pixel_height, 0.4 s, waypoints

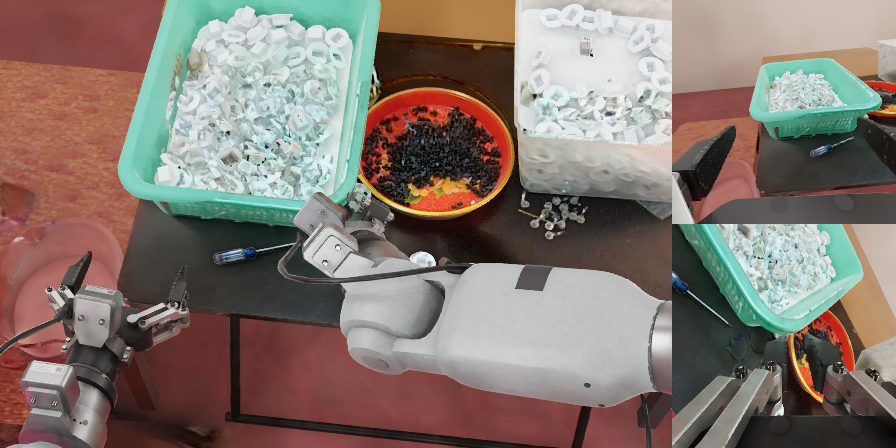R 12 980 647, -9 58 81, 58 -63 52, 19. L -216 925 539, 15 25 96, 99 0 -16, 100. Camera 1095, 0 85 53, 100 0 0

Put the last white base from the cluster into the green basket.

R357236028519496471499
